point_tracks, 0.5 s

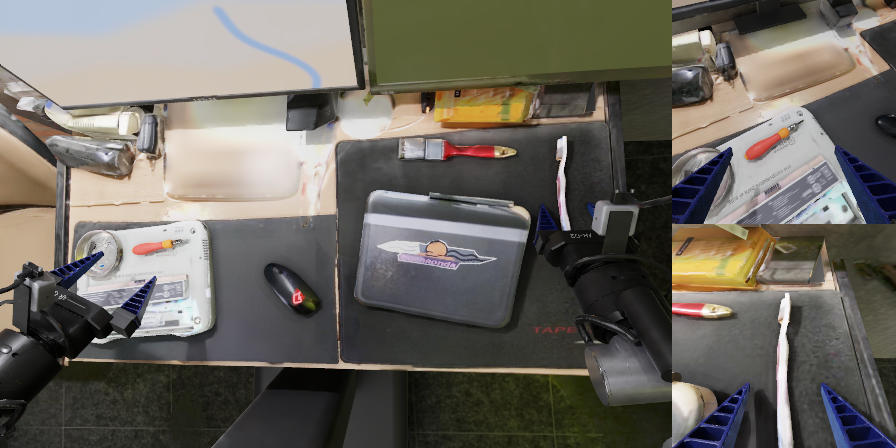R 380 -26 648, 6 -71 70, 99 -4 -12, 71. L -340 71 633, 39 -64 66, 91 37 -18, 103. Camera 710, -14 -7 -99
0: (596.6, 265.6, 0.564)
1: (538.0, 209.3, 0.654)
2: (597.1, 206.8, 0.642)
10: (60.9, 329.4, 0.553)
11: (156.5, 283.4, 0.622)
12: (93.7, 253.8, 0.644)

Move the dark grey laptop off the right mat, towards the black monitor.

0: (621.6, 270.2, 0.512)
1: (537.5, 211.2, 0.600)
2: (619.4, 207.4, 0.598)
10: (44.2, 276.9, 0.544)
11: (151.8, 266.1, 0.607)
12: (107.6, 214.0, 0.640)
